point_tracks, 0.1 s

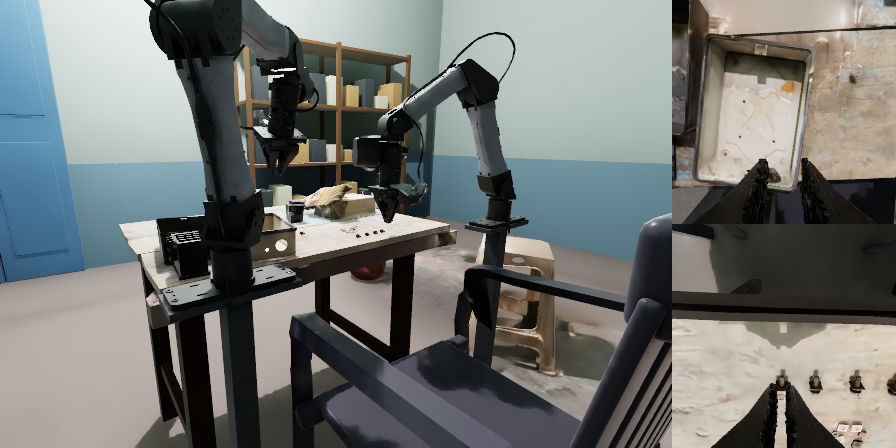R 142 -15 945, -1 97 24, -79 14 -60, 8. L -137 -122 788, -21 84 50, 84 -11 53, 22. Camera 245, 0 -97 -23
0: (390.0, 174.5, 0.916)
1: (391.5, 217.9, 0.954)
2: (384.5, 219.2, 0.937)
10: (282.6, 118.1, 0.728)
11: (284.2, 170.1, 0.799)
12: (267.1, 170.7, 0.777)

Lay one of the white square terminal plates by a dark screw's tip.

0: (389.8, 177.5, 0.919)
1: (390.7, 220.9, 0.954)
2: (385.6, 221.9, 0.942)
10: (282.6, 118.1, 0.728)
11: (284.0, 170.1, 0.799)
12: (267.3, 170.6, 0.777)
